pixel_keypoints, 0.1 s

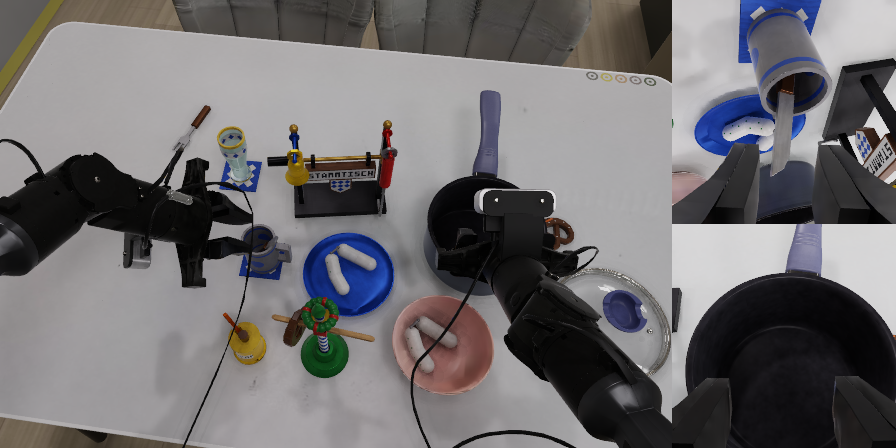R 196 19 635, 5 -32 94, 100 2 -5, 48. L -126 12 650, 54 19 82, -4 -97 24, 25. Camera 698, 0 -50 -87

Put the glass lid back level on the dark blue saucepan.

R710612504650547505707552504 L329487500404487501404541499
